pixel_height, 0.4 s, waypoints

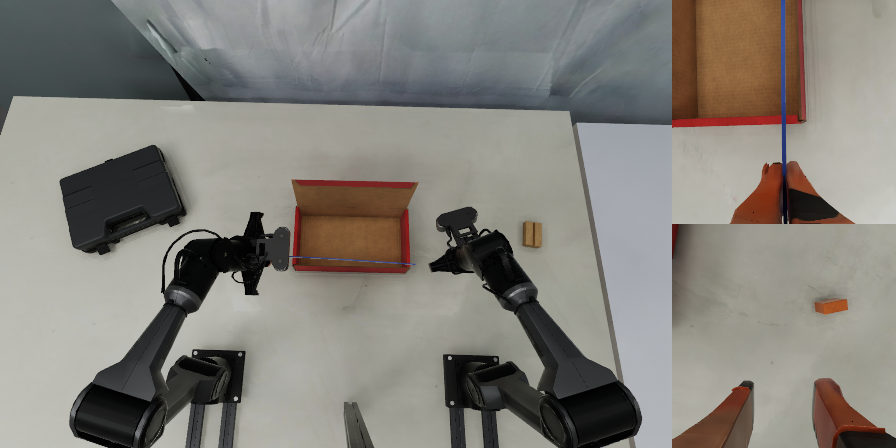R 282 839 189, 13 98 16, 96 -16 24, 33. L -135 810 188, 34 93 14, -4 16 -99, 2. Camera 971, 0 95 31, 100 0 0

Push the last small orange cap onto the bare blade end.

R465254118506541499501 L272259158497500500498
